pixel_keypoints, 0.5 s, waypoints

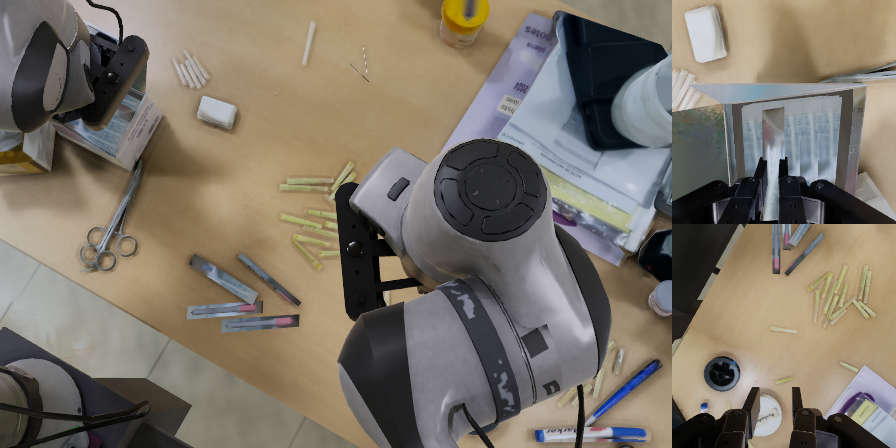R 96 51 809, 0 20 98, -8 -98 20, 30. L -329 -175 1061, 0 20 98, -48 86 -18, 12. Camera 1095, 0 -20 -98

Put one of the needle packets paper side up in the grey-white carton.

R604543500592609499587534500 L237262498257334497275293499
